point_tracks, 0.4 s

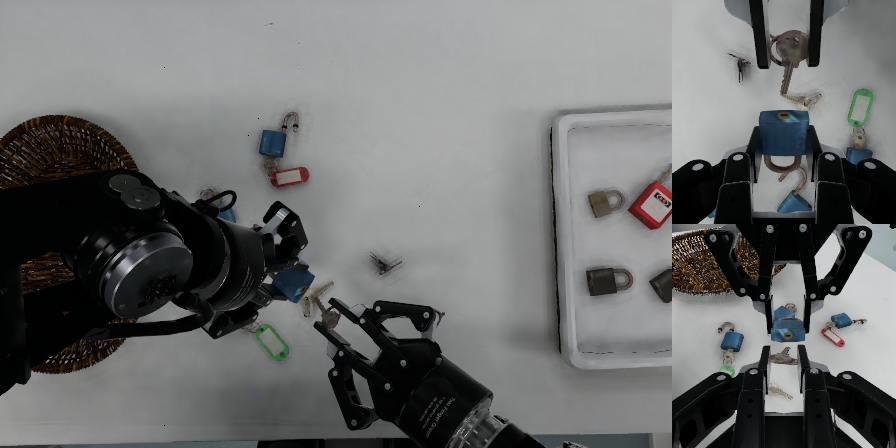R -1 95 560, -70 -49 53, 55 -83 -4, 25. L -51 56 584, 36 17 92, -57 82 8, 35. Camera 703, -2 -12 -99
0: (429.2, 397.6, 0.497)
1: (322.2, 338.0, 0.561)
2: (347.0, 300.8, 0.559)
10: (224.3, 266.4, 0.474)
11: (272.3, 298.9, 0.586)
12: (302.1, 256.0, 0.582)

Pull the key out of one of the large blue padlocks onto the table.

0: (418.0, 315.3, 0.555)
1: (332.7, 262.2, 0.626)
2: (343.3, 247.7, 0.626)
10: (224.3, 266.5, 0.474)
11: (281.5, 285.5, 0.585)
12: (292.4, 269.9, 0.583)
